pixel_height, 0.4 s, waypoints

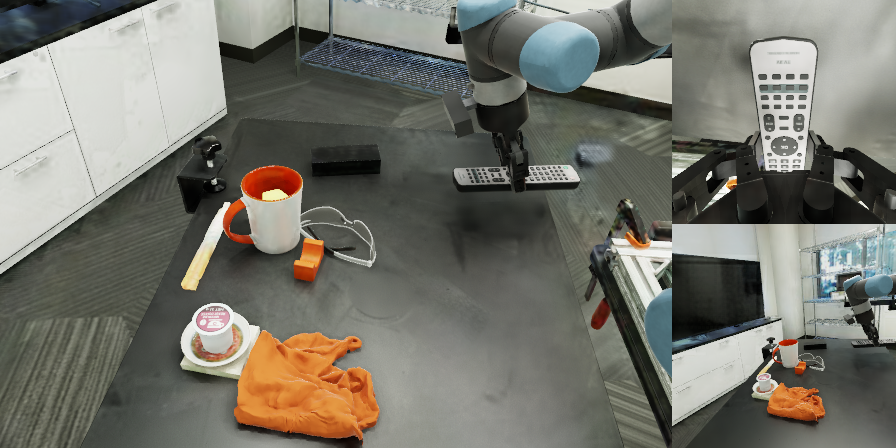R 294 507 725, 34 94 2, -6 0 100, 46. Camera 577, 1 65 76, 100 -1 0

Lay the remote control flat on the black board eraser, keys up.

R423140082500457501490
